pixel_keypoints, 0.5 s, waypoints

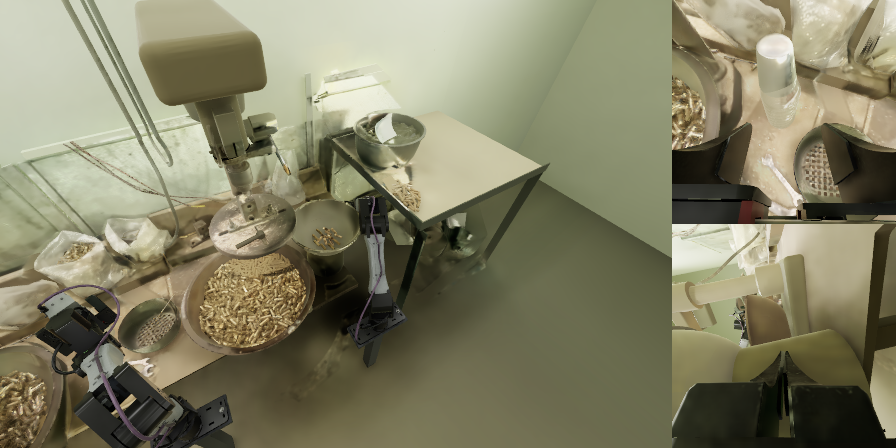R -52 37 1235, -97 22 6, 21 74 65, 0. L -737 291 830, -78 -19 59, 57 -59 57, 87. Camera 999, 0 -70 -72

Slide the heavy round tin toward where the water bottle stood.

R515515461488524460489529458 L261674500
